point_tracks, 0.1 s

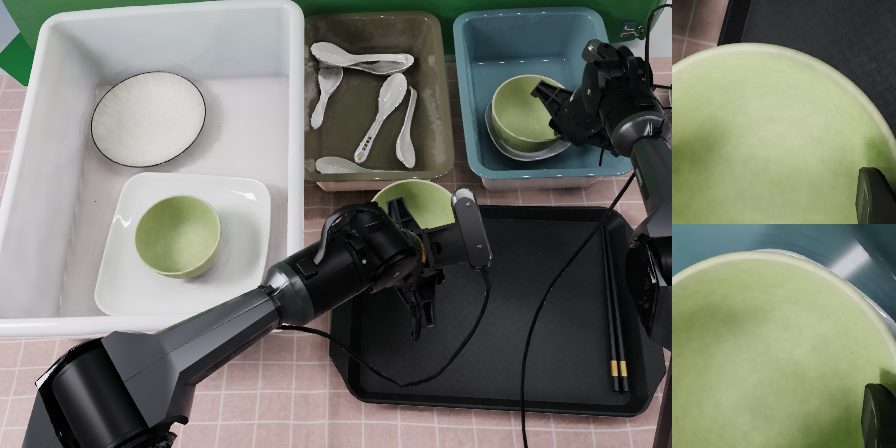R 336 -137 947, 8 10 99, 77 62 -13, 6. L 108 52 779, 34 15 93, 22 95 -23, 6. Camera 882, -5 -43 -90
0: (590.7, 107.6, 0.828)
1: (558.2, 125.2, 0.949)
2: (572.7, 135.9, 0.946)
10: (401.6, 257.5, 0.668)
11: (428.6, 277.4, 0.776)
12: (423.4, 257.0, 0.782)

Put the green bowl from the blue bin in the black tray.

0: (590.7, 107.5, 0.828)
1: (559.9, 126.5, 0.949)
2: (571.0, 134.7, 0.946)
10: (420.6, 284.0, 0.691)
11: (444.6, 300.0, 0.800)
12: (441.1, 284.2, 0.804)
